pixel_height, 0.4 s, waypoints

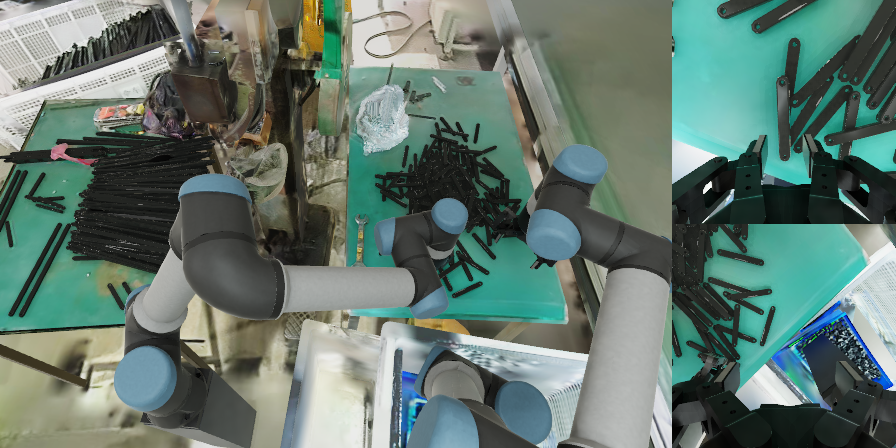R 410 787 432, 0 100 -3, 69 -2 -73, 85. L 247 987 473, 0 100 0, 93 0 37, 33. Camera 1101, 1 84 54, 100 -1 0

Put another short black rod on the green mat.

R516252313 L420278081500498500501
